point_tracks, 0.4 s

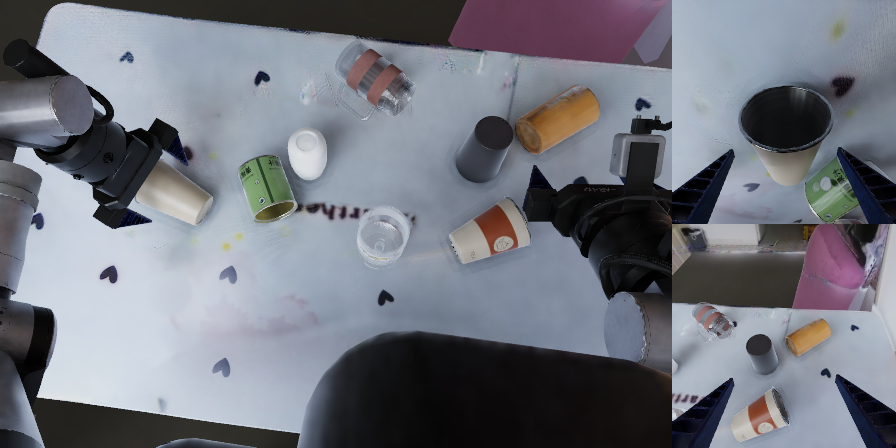R 299 -65 718, -1 -61 80, 100 1 1, 103. L -269 -53 913, 24 25 94, 51 -85 9, 103. Camera 911, 0 -31 -95
0: (617.1, 231.6, 0.622)
1: (529.2, 170.9, 0.717)
2: (629.2, 171.8, 0.718)
10: (119.0, 163.5, 0.800)
11: (185.3, 156.6, 0.919)
12: (142.5, 223.5, 0.907)

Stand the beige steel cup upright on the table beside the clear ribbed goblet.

10: (126.1, 167.2, 0.816)
11: (190.1, 159.7, 0.934)
12: (148.6, 225.9, 0.923)
